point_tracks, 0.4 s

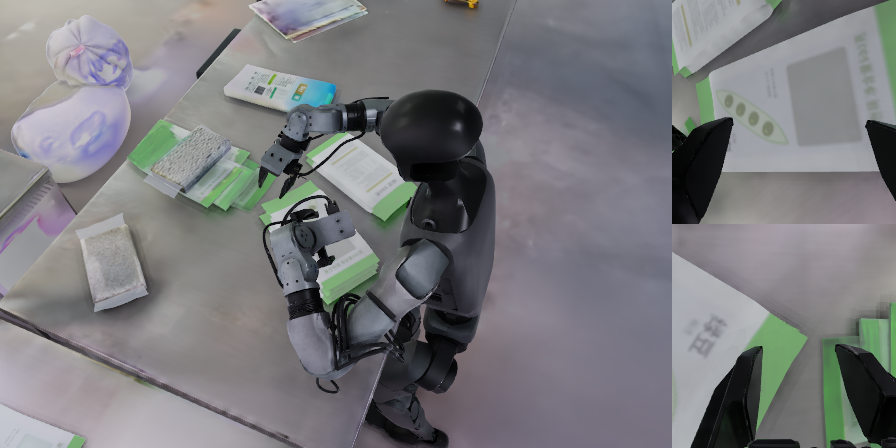R -142 -79 1103, -42 81 41, -86 -49 9, 45. L -26 27 990, 31 -1 95, 34 94 -10, 81. Camera 950, 0 -59 -81
0: (292.5, 141.0, 1.054)
1: (284.4, 195.7, 1.100)
2: (259.2, 181.3, 1.106)
10: (300.0, 240.1, 0.876)
11: (331.6, 261.5, 0.985)
12: (314.7, 213.8, 0.995)

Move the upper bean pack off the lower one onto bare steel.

0: (298.4, 142.5, 1.046)
1: (288.3, 195.2, 1.103)
2: (262.6, 180.2, 1.101)
10: (285.0, 231.0, 0.875)
11: (319.5, 255.8, 0.981)
12: (300.3, 209.3, 0.997)
